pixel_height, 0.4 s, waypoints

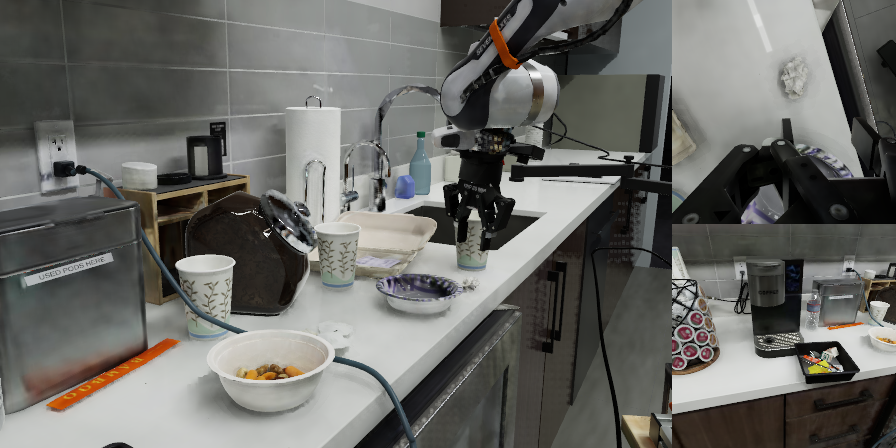R 247 268 1080, -2 99 11, 63 10 -77, 49. Camera 372, 0 21 98, 100 0 0

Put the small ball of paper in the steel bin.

R470246086490487497501
